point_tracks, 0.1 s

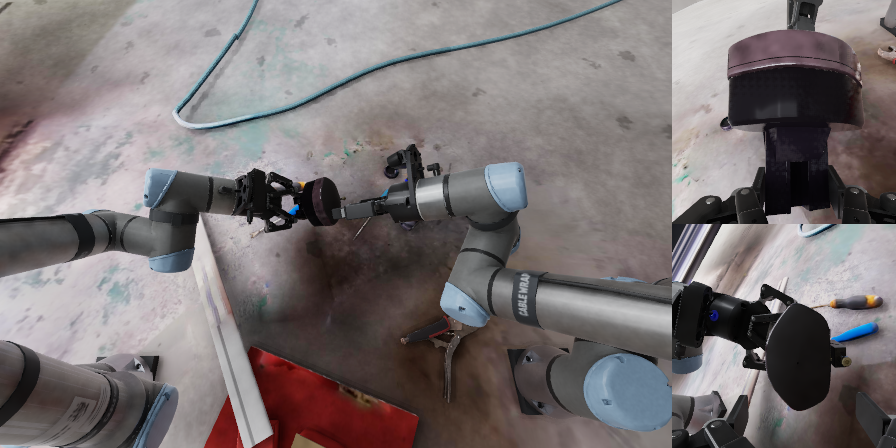R 18 -27 617, -82 10 57, 55 -15 82, 88. L -80 -42 706, 82 8 56, 1 99 -16, 52. Camera 785, 0 -39 -92
0: (397.2, 203.3, 0.549)
1: (330.3, 214.5, 0.573)
2: (357.0, 208.6, 0.661)
10: (255.3, 200.5, 0.639)
11: (303.2, 221.3, 0.701)
12: (303.6, 192.4, 0.712)

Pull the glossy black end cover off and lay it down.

0: (383.5, 205.0, 0.565)
1: (319.1, 215.8, 0.589)
2: (346.6, 209.8, 0.678)
10: (255.3, 200.5, 0.639)
11: (303.3, 213.2, 0.704)
12: (303.5, 200.5, 0.709)
